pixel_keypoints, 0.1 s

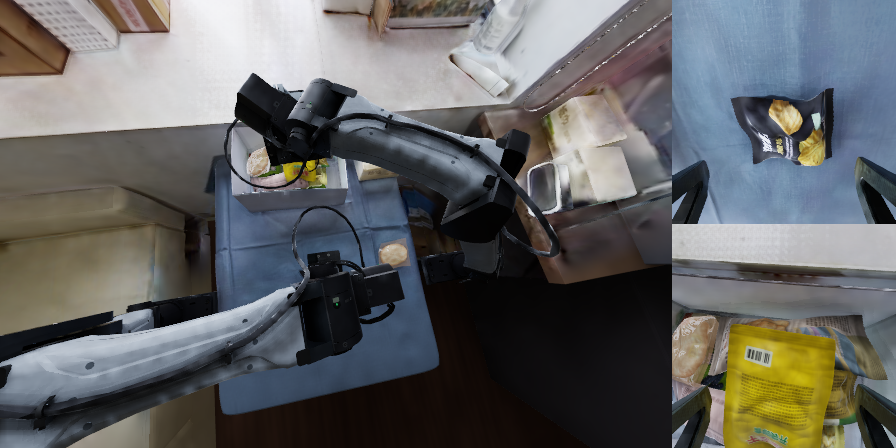R -92 -193 469, -21 -33 92, 97 -21 15, 95. L -22 141 439, -6 21 98, 12 97 -20, 96. Camera 569, 6 -21 -98

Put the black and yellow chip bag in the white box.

R473371429439385431490372452 L492603507494632506488552506
